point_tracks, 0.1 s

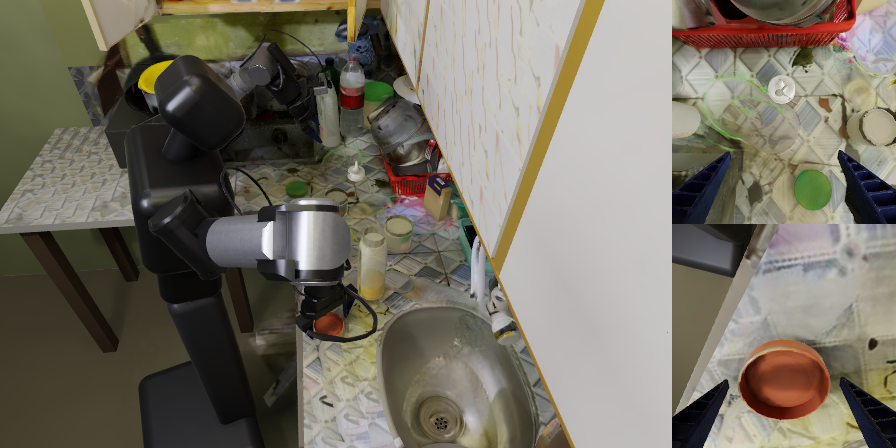R -19 255 1135, 0 72 69, 79 -42 44, 103. L -55 -299 1448, 57 55 61, 11 68 -72, 103. Camera 986, -1 -72 -69
0: (327.6, 295.8, 1.052)
1: (308.4, 337.7, 1.108)
2: (347.5, 312.3, 1.162)
10: (295.7, 105.1, 1.375)
11: (320.6, 142.1, 1.403)
12: (317.5, 121.6, 1.492)

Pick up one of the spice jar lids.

0: (327.8, 295.9, 1.052)
1: (315.1, 333.6, 1.117)
2: (341.5, 316.3, 1.153)
